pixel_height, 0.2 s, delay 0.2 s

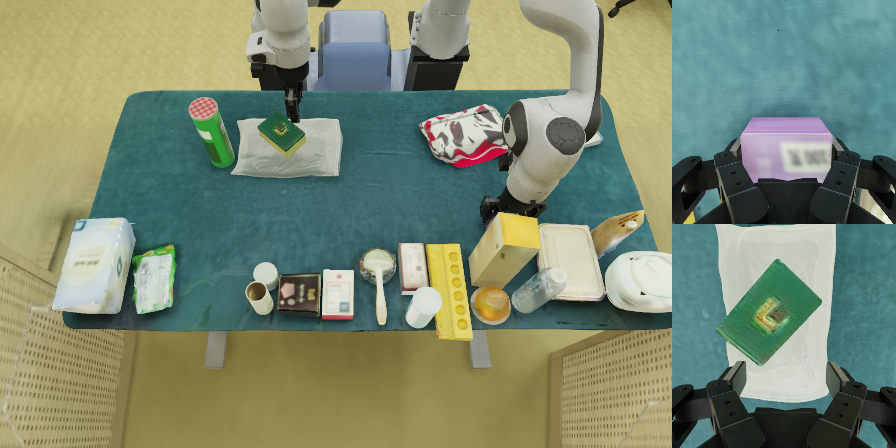R -97 795 722, 0 100 0, 4 0 100, 70. L 402 931 483, 0 100 0, 100 0 -6, 64. Camera 957, 0 89 45, 100 0 0

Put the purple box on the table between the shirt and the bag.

R289100171501500500500 L503220025500500500460
